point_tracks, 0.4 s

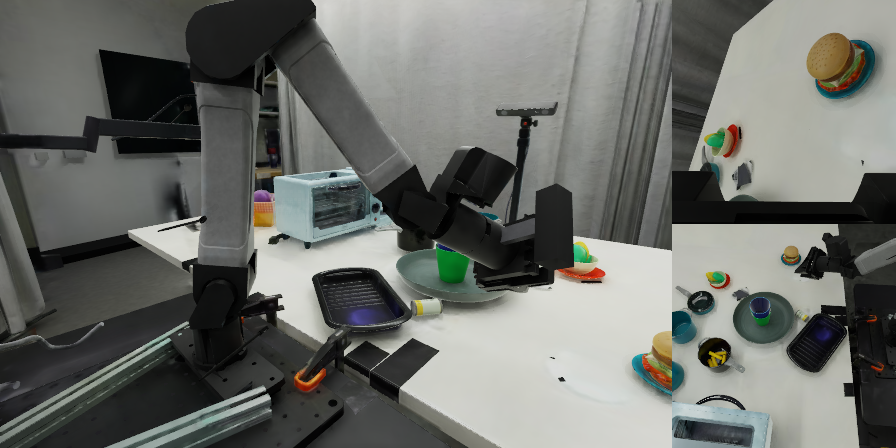R 280 81 501, 87 39 28, -27 88 -40, 36. Camera 327, -3 -97 -26
0: (458.9, 247.8, 0.467)
1: (520.0, 260.5, 0.512)
2: (518.5, 294.7, 0.490)

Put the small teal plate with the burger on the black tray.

0: (497.2, 274.6, 0.411)
1: (560.2, 285.9, 0.457)
2: (554.3, 315.7, 0.450)
